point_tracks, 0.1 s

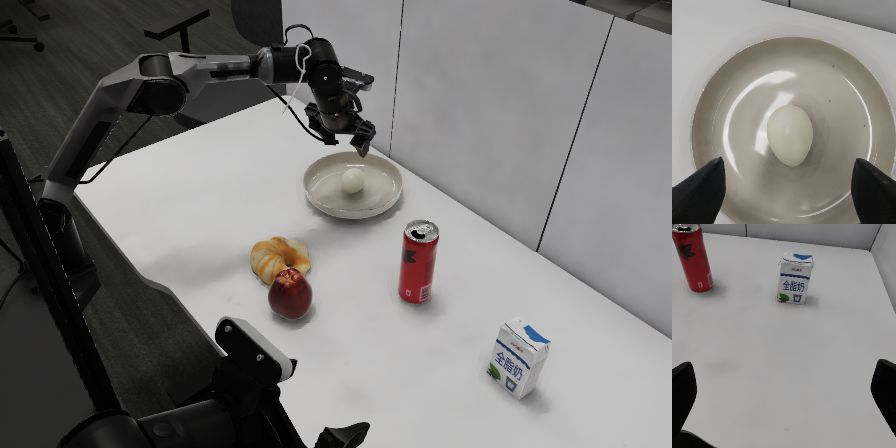R -17 174 592, 67 -1 74, 67 43 -60, 100. L 22 -156 1151, 21 48 85, 82 39 -42, 70. Camera 764, 0 -76 -65
0: (220.8, 432.0, 0.502)
1: (281.6, 365.1, 0.628)
2: (361.3, 439.0, 0.556)
10: (333.8, 103.0, 1.049)
11: (366.8, 151.1, 1.133)
12: (328.2, 135.8, 1.170)

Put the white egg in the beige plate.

done
